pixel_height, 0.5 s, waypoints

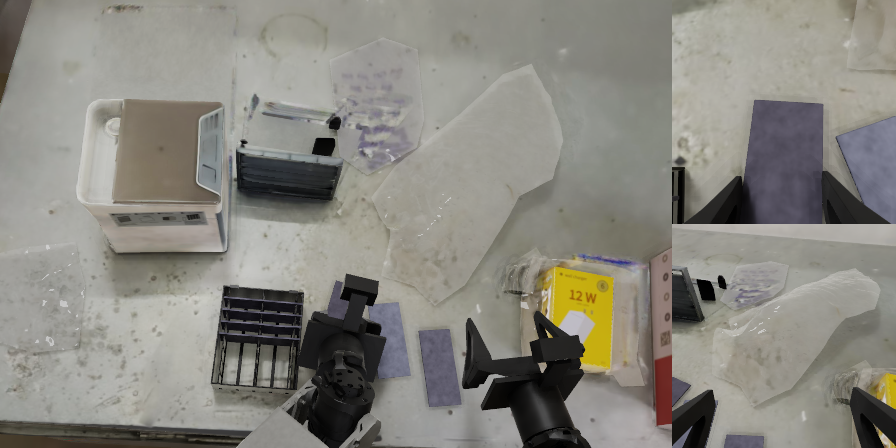R 297 688 173, -10 34 94, 99 -3 12, 84. L 115 827 207, 11 75 66, 98 2 -19, 47. Camera 840, 12 91 39, 99 -13 0

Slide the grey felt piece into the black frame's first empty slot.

R461328162514472478472 L345319049491522485455
